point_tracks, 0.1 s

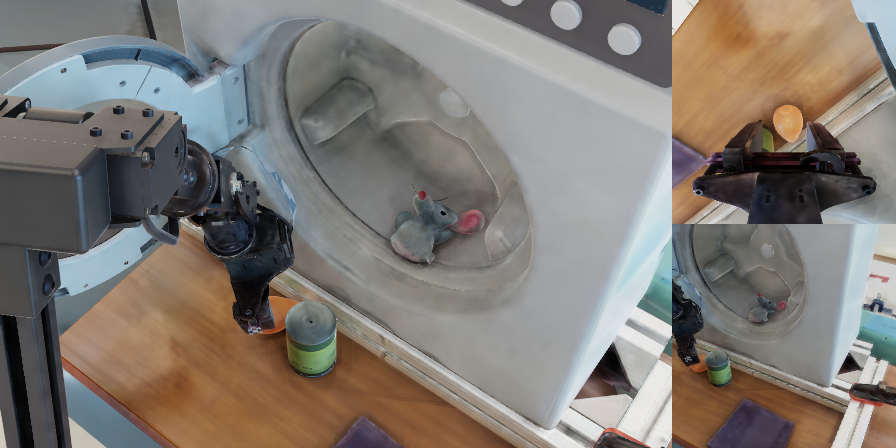R -70 61 748, 11 53 84, -17 -82 55, 43. Camera 684, 0 -63 -78
0: (222.5, 219.4, 0.647)
1: (258.2, 329.0, 0.730)
2: (249.1, 264.1, 0.765)

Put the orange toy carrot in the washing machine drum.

0: (222.3, 217.6, 0.648)
1: (258.3, 326.2, 0.732)
2: (248.9, 261.4, 0.767)
